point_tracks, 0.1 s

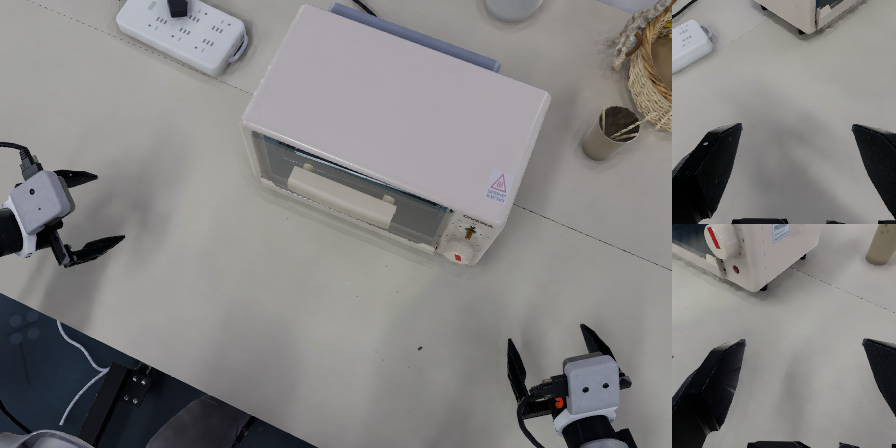R 245 134 750, -15 -74 65, 98 -20 1, 82. L -279 -18 777, 68 -24 70, 45 88 -14, 78. Camera 822, 0 -32 -95
0: (591.9, 440.8, 0.672)
1: (505.9, 349.5, 0.750)
2: (592.5, 331.8, 0.750)
10: (-2.9, 233.6, 0.694)
11: (118.3, 245.2, 0.771)
12: (85.7, 173.1, 0.784)

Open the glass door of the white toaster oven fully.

10: (20.5, 239.9, 0.687)
11: (138.6, 244.5, 0.767)
12: (110.1, 172.1, 0.764)
